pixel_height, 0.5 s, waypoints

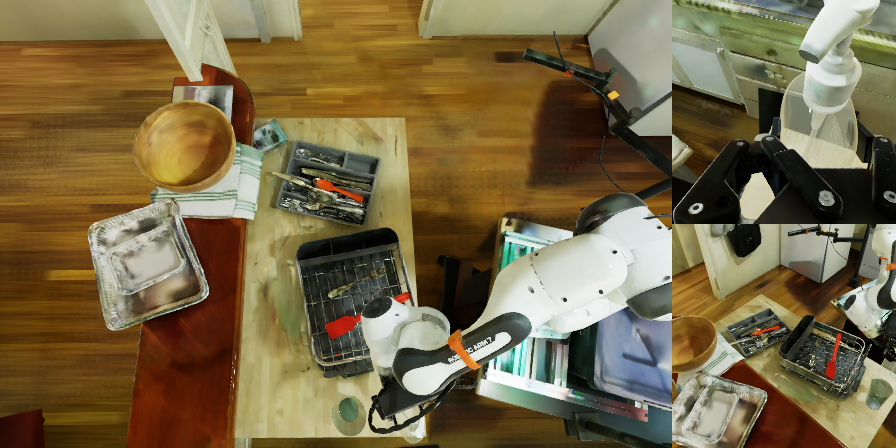R 175 1022 -185, 27 63 -73, -94 1 -34, 60. Camera 1239, 0 96 29, 100 0 0

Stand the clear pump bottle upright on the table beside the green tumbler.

R407417181495499499460
